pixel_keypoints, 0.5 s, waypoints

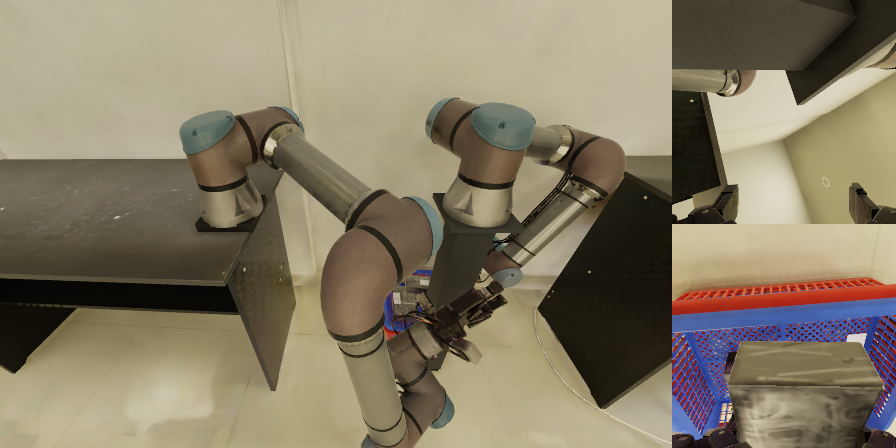R 422 270 1151, -59 62 52, -18 53 -83, 78. L 358 146 573, 79 -59 -18, -52 -48 -71, 87. Camera 1115, -3 -81 -59

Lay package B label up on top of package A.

R608573518586586503588602533 L617644501663588496667613504
